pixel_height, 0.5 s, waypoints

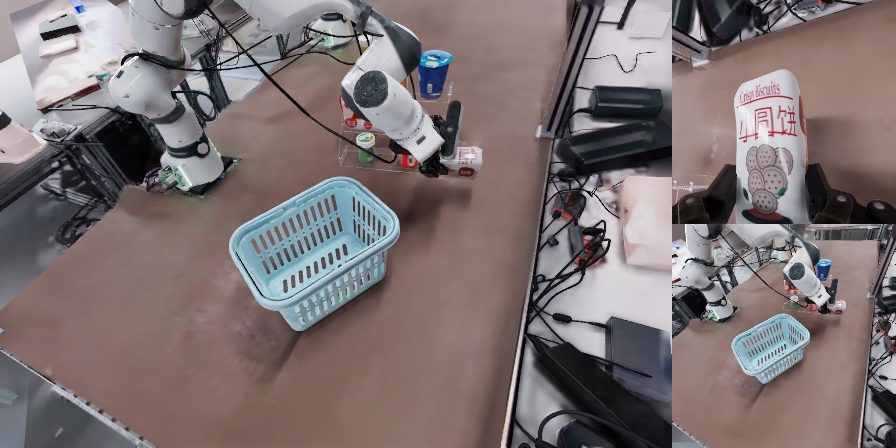R 203 620 747, 51 79 35, -26 53 -81, 49. Camera 743, -10 74 66, 99 13 0

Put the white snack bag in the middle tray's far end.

R420117214500501498460
